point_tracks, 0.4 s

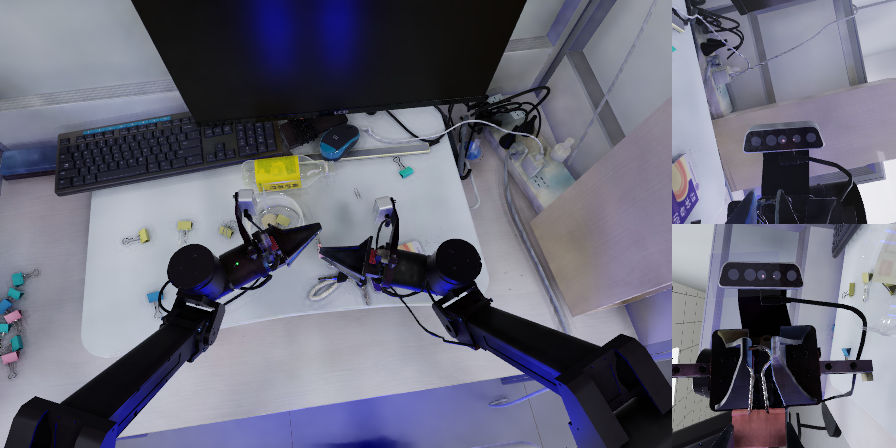R -13 47 651, -98 -20 4, -1 25 97, 24. L -32 9 661, 88 -45 15, 3 -26 -97, 11. Camera 814, 0 -40 -92
0: (405.6, 271.0, 0.646)
1: (327.4, 252.0, 0.630)
2: (327.6, 257.4, 0.673)
10: (243.7, 265.8, 0.644)
11: (314.7, 226.9, 0.646)
12: (315.1, 232.0, 0.676)

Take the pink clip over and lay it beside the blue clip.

0: (405.6, 271.0, 0.646)
1: (327.4, 252.4, 0.633)
2: (327.6, 257.0, 0.669)
10: (243.7, 265.8, 0.643)
11: (314.8, 227.5, 0.649)
12: (315.1, 231.5, 0.673)
